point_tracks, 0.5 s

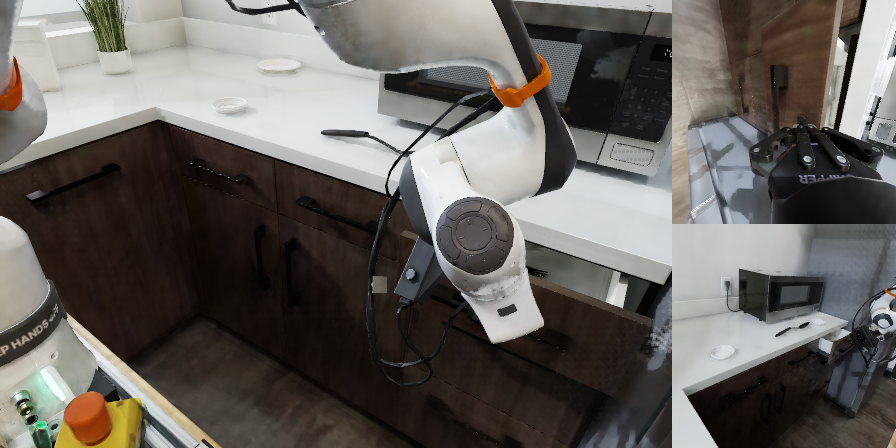R 252 104 706, 37 28 89, 42 -90 11, 0. Camera 398, 1 -84 -55
0: (489.4, 276.5, 0.600)
1: (491.7, 295.0, 0.705)
2: (496.4, 283.6, 0.707)

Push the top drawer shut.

0: (510.2, 253.8, 0.649)
1: (510.8, 274.6, 0.754)
2: (515.4, 263.9, 0.755)
